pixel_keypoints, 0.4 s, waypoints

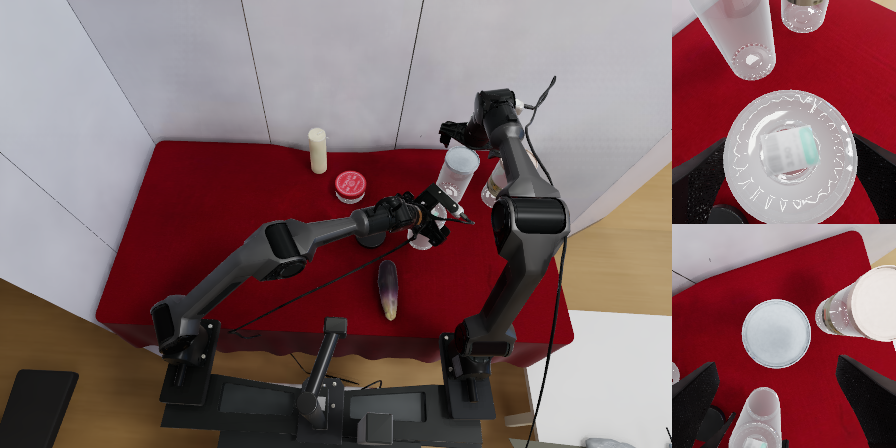R 327 -187 953, 12 16 98, 94 29 -17, 98. L 239 -13 1007, 51 3 86, 61 69 -39, 99. Camera 976, 0 -50 -87

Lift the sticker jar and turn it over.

R644356500608377501658396499 L576489500604511506580476494
